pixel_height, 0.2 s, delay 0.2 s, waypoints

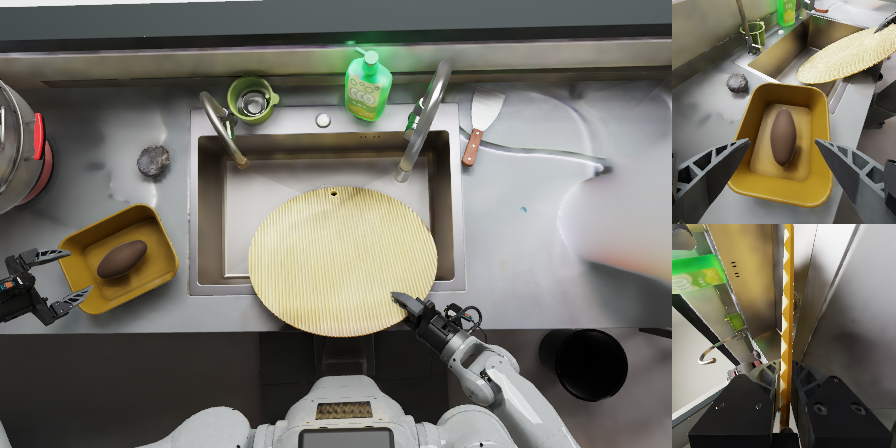R 115 1087 -84, -68 45 58, 1 80 -61, 6. L -547 980 -23, 53 77 36, 57 0 -82, 78. Camera 1316, -1 100 8, 100 1 0

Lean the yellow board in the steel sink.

R394299225500500500494 L075272336501501500501
